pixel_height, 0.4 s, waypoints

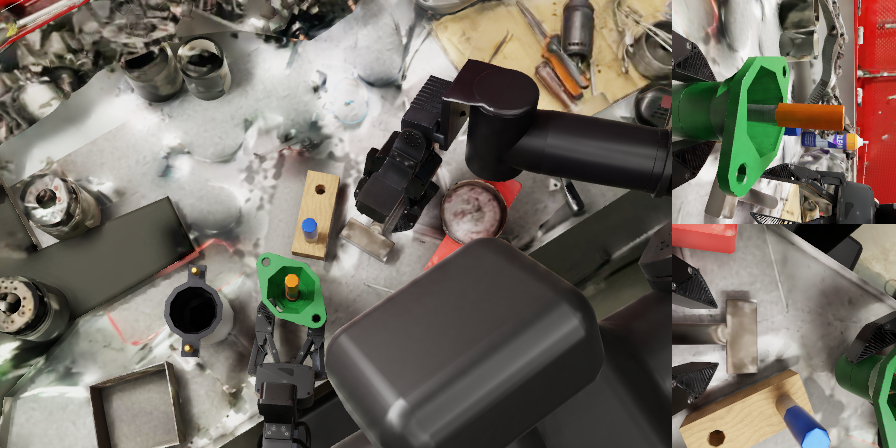R 70 1153 272, -19 94 -29, -85 -1 53, 49. L -62 1153 150, 6 26 96, 100 0 -6, 50. Camera 1203, 0 98 22, 100 0 0

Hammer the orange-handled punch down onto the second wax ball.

R383217033500501500501 L294295051500500500457
